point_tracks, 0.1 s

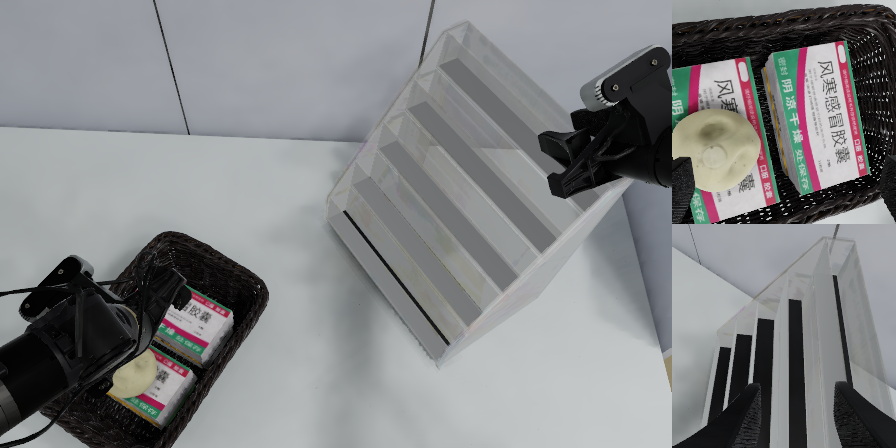R 241 -97 644, -41 -28 87, 82 -52 22, 40. L -236 124 728, -12 14 98, 65 -73 18, 100. Camera 897, 4 -50 -86
0: (664.6, 152.5, 0.540)
1: (543.6, 146.2, 0.637)
2: (585.7, 118.4, 0.650)
10: (114.3, 332.0, 0.610)
11: (173.6, 290.3, 0.739)
12: (101.9, 367.2, 0.717)

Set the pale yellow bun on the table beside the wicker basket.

0: (668.7, 151.4, 0.534)
1: (546.6, 141.9, 0.631)
2: (589.7, 113.9, 0.643)
10: (109.7, 344.5, 0.607)
11: (159.5, 299.1, 0.737)
12: (91.6, 381.9, 0.709)
